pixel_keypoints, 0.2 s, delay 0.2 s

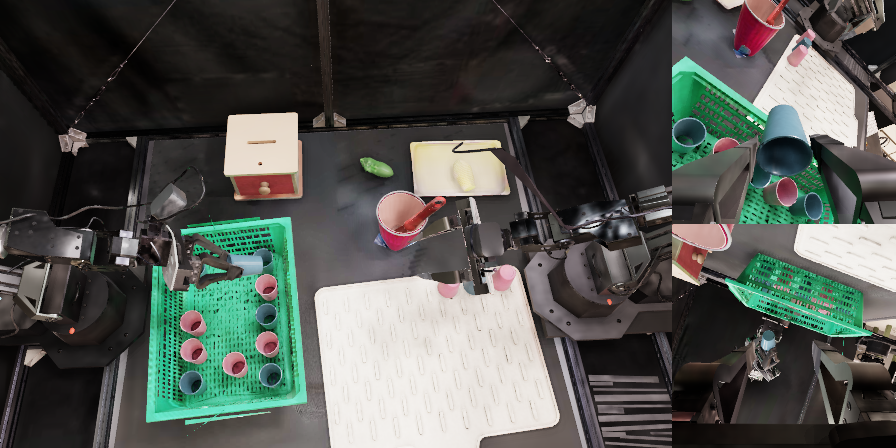R 136 56 839, -91 21 36, 18 98 -12, 52. L -168 67 833, 87 16 47, 38 40 -84, 38. Camera 968, -2 -44 -90

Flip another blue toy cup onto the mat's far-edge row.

R623543508547517447550584482 L388543517465565466465545467
